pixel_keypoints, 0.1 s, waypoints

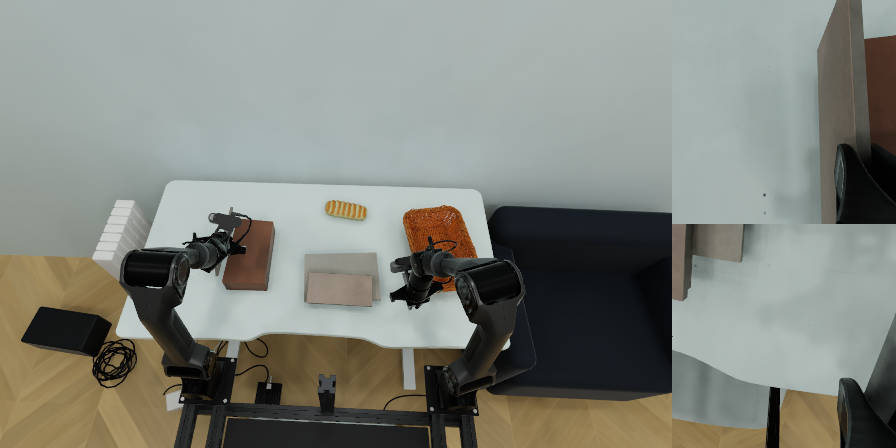R 218 229 1073, 1 63 77, 98 -17 12, 14. L -334 47 1116, -16 -16 97, 96 21 19, 8. Camera 1138, 1 -52 -85

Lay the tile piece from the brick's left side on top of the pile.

R583587500572620501581618500 L384532462396514464389511465
